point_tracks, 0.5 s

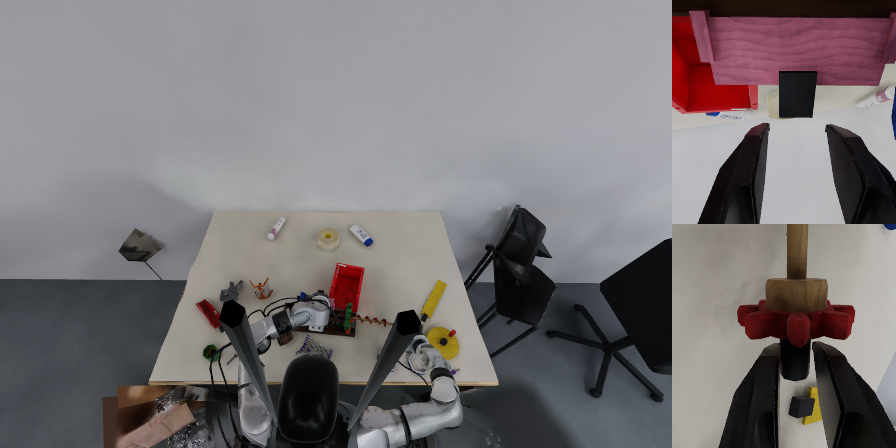R 258 381 1006, -19 -21 96, 17 -97 -18, 16. L -55 257 968, -3 -7 100, -99 -15 -4, 33. Camera 1061, 1 -65 -76
0: (422.2, 348.7, 0.891)
1: (405.1, 331.9, 1.009)
2: (407.2, 323.1, 1.003)
10: (319.3, 309.2, 0.848)
11: (313.1, 295.3, 0.967)
12: (327.8, 297.5, 0.969)

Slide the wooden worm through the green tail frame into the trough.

0: (416.7, 347.1, 0.891)
1: (400.4, 328.5, 1.007)
2: (401.5, 323.6, 1.004)
10: (319.2, 309.3, 0.848)
11: (313.0, 295.4, 0.967)
12: (327.8, 297.5, 0.969)
